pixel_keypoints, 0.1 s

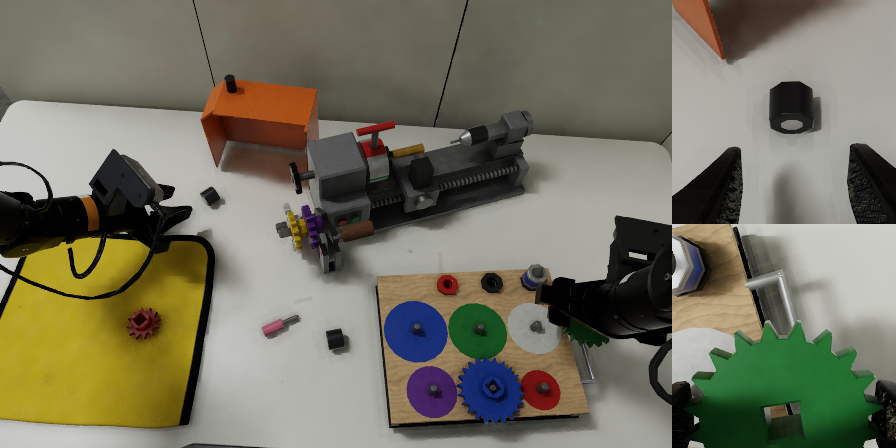R 311 114 636, 4 29 96, 97 20 -10, 74. L -245 -33 782, 61 -17 77, 66 64 -39, 42. Camera 708, 0 -51 -86

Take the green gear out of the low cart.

R842606502771614503815645497 L265486500351486501331450499
